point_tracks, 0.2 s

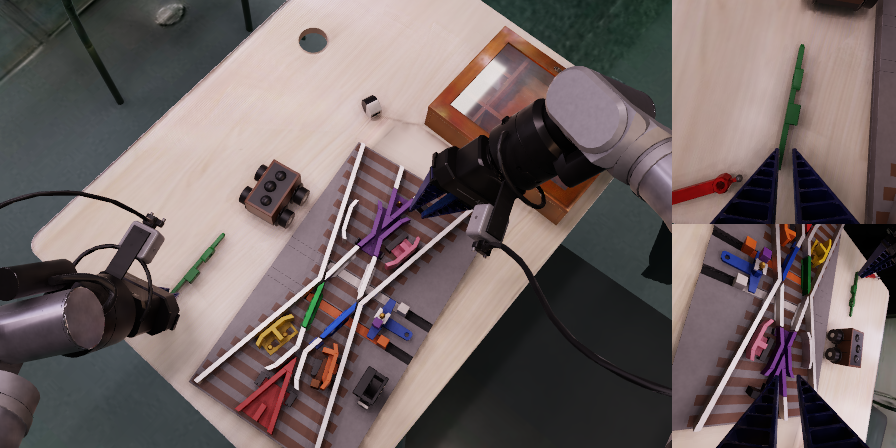R 116 -18 983, -60 45 66, -79 -43 -43, 20. L -238 99 1026, 30 -8 95, 89 38 -25, 15. Camera 1024, 0 -34 -94
0: (485.8, 166.5, 0.904)
1: (431.6, 217.0, 0.992)
2: (409.9, 204.1, 0.974)
10: (120.8, 309.8, 0.912)
11: (180.2, 298.3, 1.022)
12: (159.9, 288.4, 1.031)

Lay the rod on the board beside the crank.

0: (485.8, 166.6, 0.904)
1: (431.7, 217.0, 0.992)
2: (409.9, 204.2, 0.974)
10: (120.7, 308.5, 0.920)
11: (180.1, 297.2, 1.030)
12: (160.3, 287.7, 1.039)
